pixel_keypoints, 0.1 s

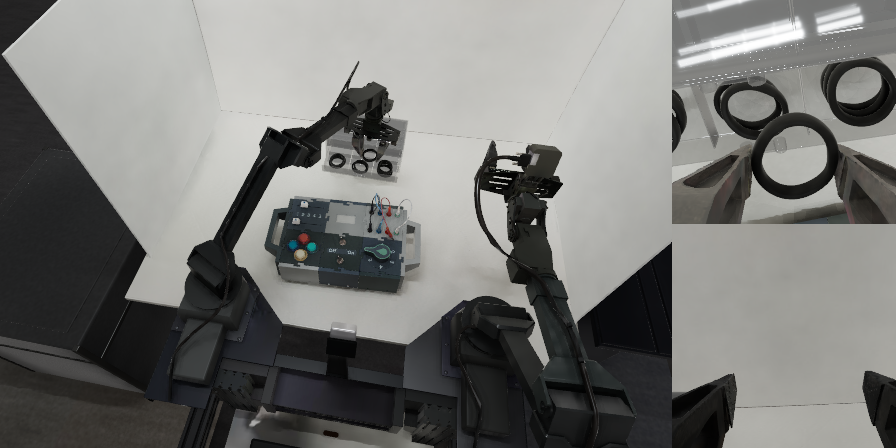R 354 -146 827, 12 -81 58, 99 13 -2, 67. L 96 -200 1175, -1 58 81, 91 34 -23, 42. Camera 976, 0 -56 -83

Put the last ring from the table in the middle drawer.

R682460500652388500695397500 L532342492536394495522387492
